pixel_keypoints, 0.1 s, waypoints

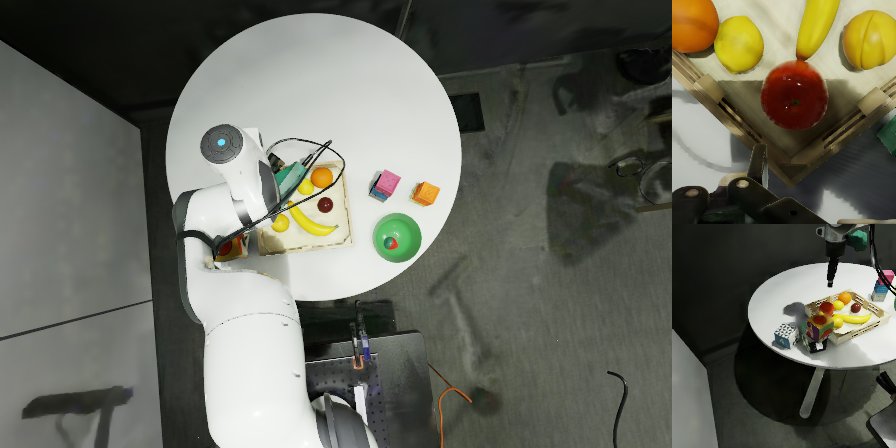R -184 -97 824, -1 9 100, -60 80 -8, 88. Camera 1020, 1 -10 -100

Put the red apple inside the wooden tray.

R421431499444424499420471498
